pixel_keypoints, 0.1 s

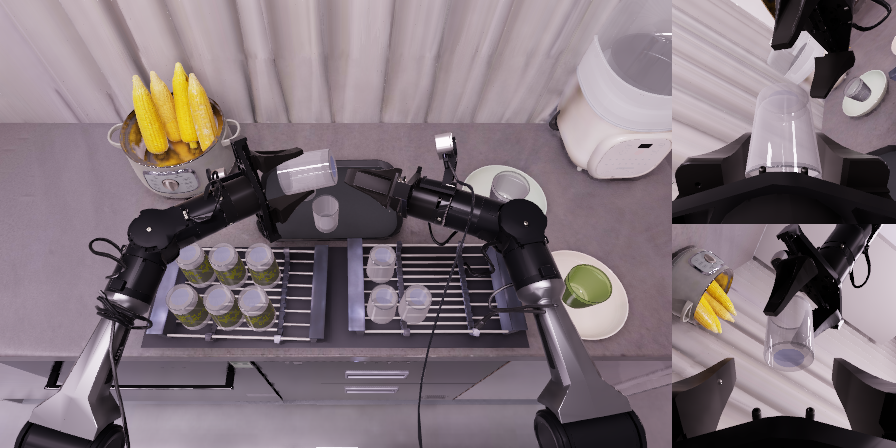R 36 -63 613, -92 -30 23, -25 0 -97, 82. L -56 -77 629, 83 -43 35, 23 84 49, 57. Camera 859, -1 -51 -86

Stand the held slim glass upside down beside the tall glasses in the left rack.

R604470499531441501517430493 L393472508472454499461397513
